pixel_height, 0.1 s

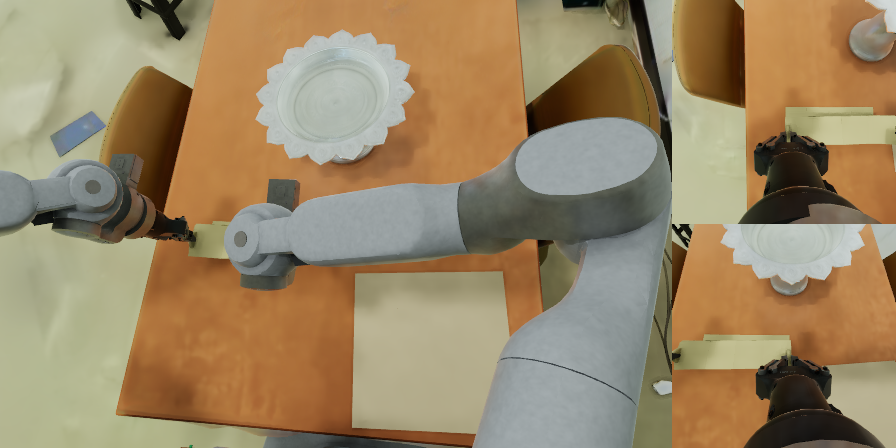R -174 769 276, 3 95 31, 99 0 -12, 9. L -441 770 308, 1 99 15, 99 0 -11, 9. Camera 849, -17 91 38, 98 18 0

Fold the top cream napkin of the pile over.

R321246078500500500491 L191239077500500500491
